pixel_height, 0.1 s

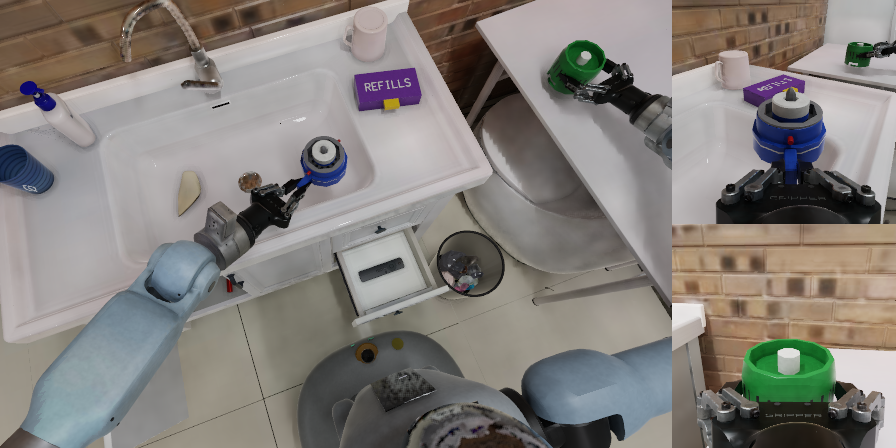R 555 724 612, -49 27 83, 86 1 50, 93. L -62 699 308, 58 43 69, 77 0 -64, 14. Camera 1339, 0 95 30, 100 0 0

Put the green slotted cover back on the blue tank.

R575065617501500500477 L305182639500500500486
